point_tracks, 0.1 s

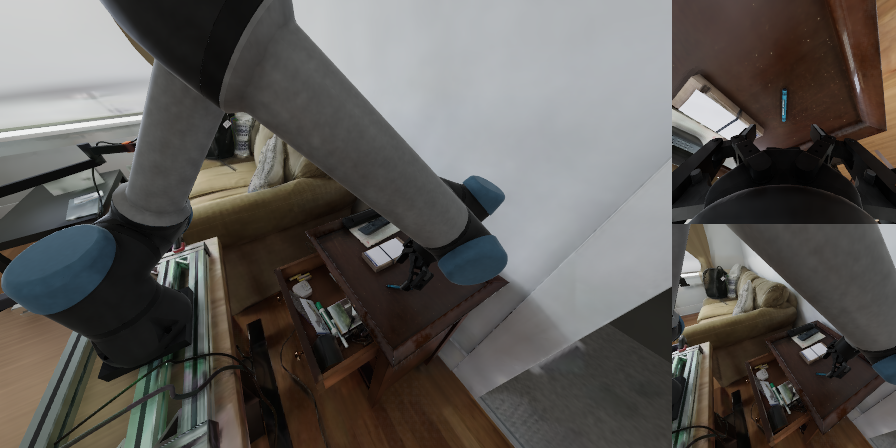R 184 139 572, -34 70 63, -11 64 -76, 85. Camera 547, -3 -77 -64
0: (428.7, 246.8, 0.496)
1: (399.6, 259.2, 0.612)
2: (404.6, 290.3, 0.532)

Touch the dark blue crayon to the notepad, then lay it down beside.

0: (428.2, 248.6, 0.499)
1: (399.2, 260.6, 0.615)
2: (404.0, 291.6, 0.535)
